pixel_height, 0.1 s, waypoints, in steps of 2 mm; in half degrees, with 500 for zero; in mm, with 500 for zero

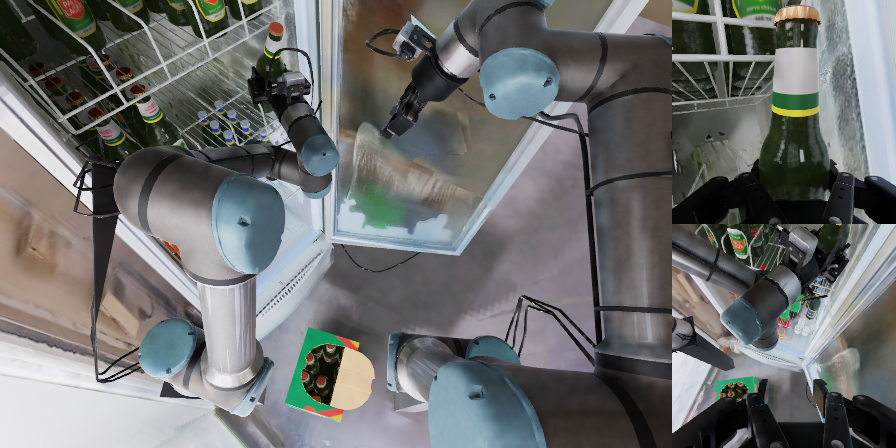R 115 483 511, -39 91 16, 38 0 92, 53. L -155 544 752, -44 -1 90, 89 14 43, 67. Camera 1695, 1 86 51, 100 -2 0

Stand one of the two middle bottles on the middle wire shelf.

R395139594499500500500 L268078563500500500460
